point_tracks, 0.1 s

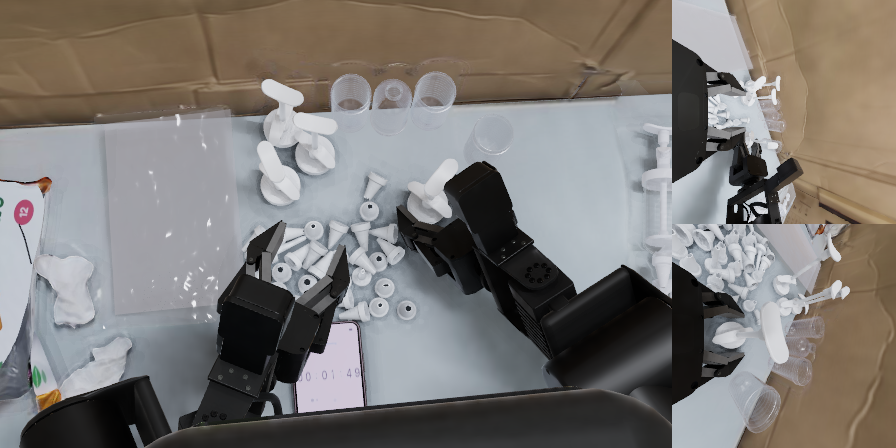R 102 -24 915, -42 -48 77, 83 -55 11, 55. L -27 24 777, 33 -72 61, 93 36 -7, 52. Camera 920, 0 -19 -98
0: (491.9, 258.4, 0.823)
1: (401.7, 221.4, 0.911)
2: (458.0, 183.3, 0.919)
10: (257.2, 355.3, 0.703)
11: (343.2, 263.8, 0.775)
12: (271.3, 235.5, 0.780)

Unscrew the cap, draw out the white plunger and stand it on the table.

0: (513.1, 277.1, 0.795)
1: (417.6, 237.4, 0.883)
2: (476.0, 197.4, 0.891)
10: (257.2, 355.3, 0.703)
11: (343.8, 264.0, 0.775)
12: (270.8, 235.3, 0.780)
